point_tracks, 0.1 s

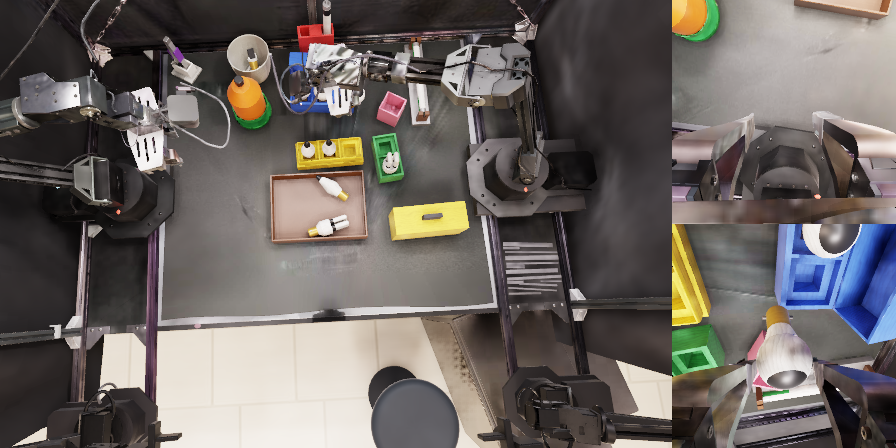R 46 -312 971, 35 -1 94, -7 -100 1, 43. L -320 -151 810, 15 15 98, 21 96 -18, 47. Camera 1020, 0 -19 -98
0: (338.0, 76.8, 0.858)
1: (356.1, 106.3, 0.970)
2: (354.3, 80.3, 0.971)
10: (137.9, 124.8, 0.693)
11: (177.9, 164.0, 0.804)
12: (173.4, 133.1, 0.817)

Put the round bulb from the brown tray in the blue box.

0: (327.1, 68.4, 0.856)
1: (348.0, 88.2, 0.967)
2: (347.0, 79.8, 0.967)
10: (137.8, 124.7, 0.693)
11: (177.9, 163.9, 0.804)
12: (173.4, 133.1, 0.816)
